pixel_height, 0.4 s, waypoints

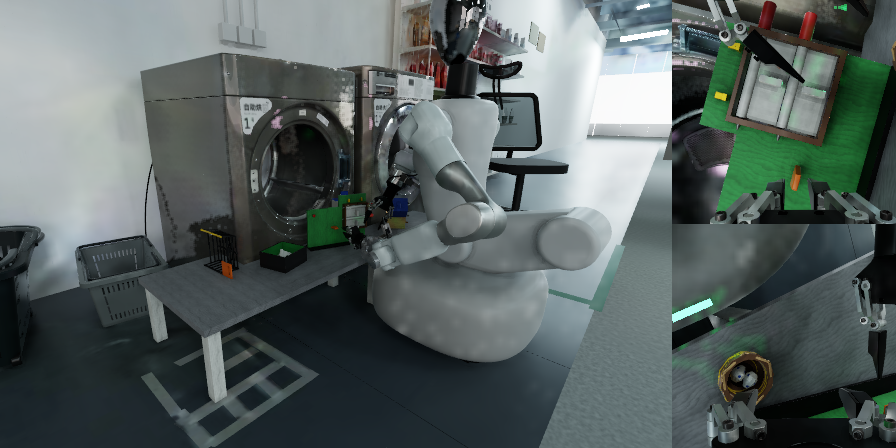R 152 422 1383, -47 87 -12, -79 -48 -37, 78. L 35 430 1330, -43 1 90, 25 96 11, 22. Camera 758, 0 29 96, 100 -1 0

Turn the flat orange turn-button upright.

R374227324511485479501 L340231327492501522501
